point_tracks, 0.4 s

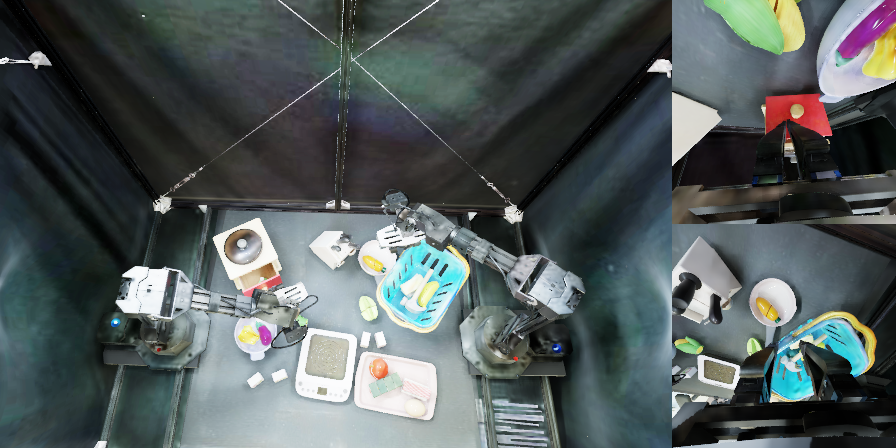R 178 70 1156, -6 39 92, 96 -22 15, 30. L -182 190 1178, -31 -9 95, -88 41 -25, 0. Camera 1235, 2 -43 -90
0: (407.9, 233.2, 1.046)
1: (390.3, 250.8, 1.152)
2: (406.9, 246.8, 1.160)
10: (280.5, 300.7, 1.064)
11: (269.9, 291.3, 1.175)
12: (276.2, 288.2, 1.180)

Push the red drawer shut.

0: (401.8, 218.7, 1.075)
1: (384.3, 242.1, 1.172)
2: (397.8, 234.3, 1.189)
10: (279.2, 296.8, 1.077)
11: (267.9, 285.4, 1.187)
12: (274.2, 282.4, 1.192)
